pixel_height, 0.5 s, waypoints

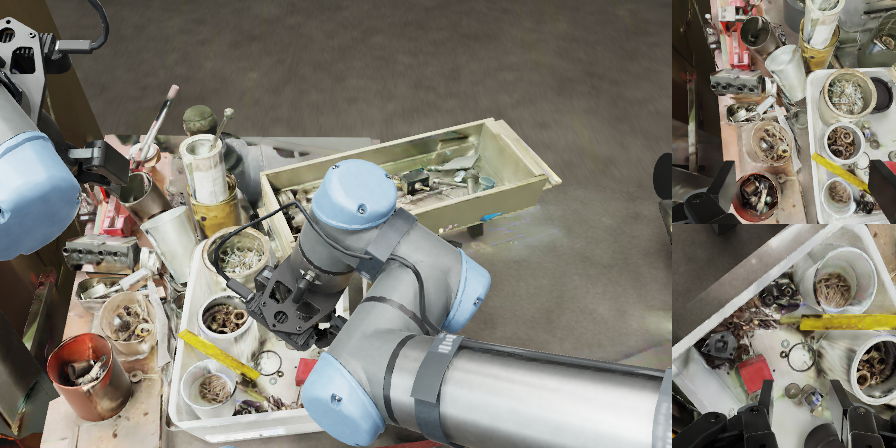R -60 675 444, -28 96 10, -83 -29 48, 40. L -286 438 476, 0 88 48, 100 0 0, 87. Camera 854, 1 72 69, 100 -1 0

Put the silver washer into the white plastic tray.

done
